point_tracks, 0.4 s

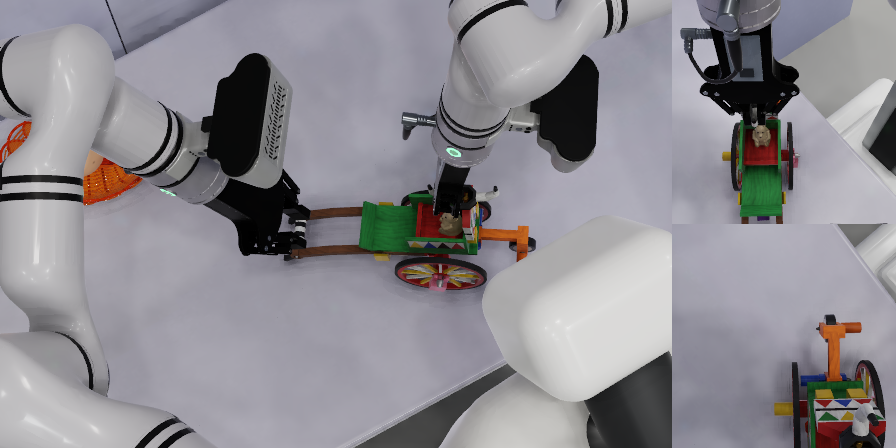R 108 -31 1082, -3 32 95, -12 94 -33, 8. L -38 3 991, 51 33 80, -12 94 -31, 23. Camera 1205, 0 -33 -94
0: (459.0, 146.9, 0.969)
1: (443.7, 180.6, 1.087)
2: (441.3, 206.2, 1.078)
10: (218.6, 180.5, 0.896)
11: (292.5, 248.8, 0.985)
12: (298.4, 205.3, 0.998)

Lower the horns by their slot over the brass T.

0: (459.6, 150.5, 0.974)
1: (443.8, 187.4, 1.090)
2: (442.2, 205.7, 1.084)
10: (218.8, 180.6, 0.896)
11: (292.5, 249.2, 0.985)
12: (298.6, 205.3, 0.998)
